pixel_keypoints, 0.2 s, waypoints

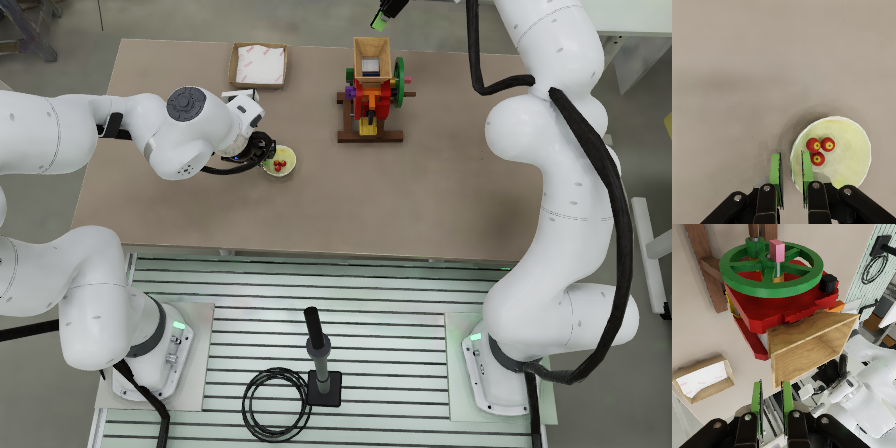R 91 -431 1066, -50 67 55, 1 64 -77, 19. L -177 -151 1185, 24 16 96, 97 -12 -22, 21. Camera 1076, 1 -38 -92

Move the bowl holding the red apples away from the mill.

R574131501541197503543207498 L406383506434405506421407504
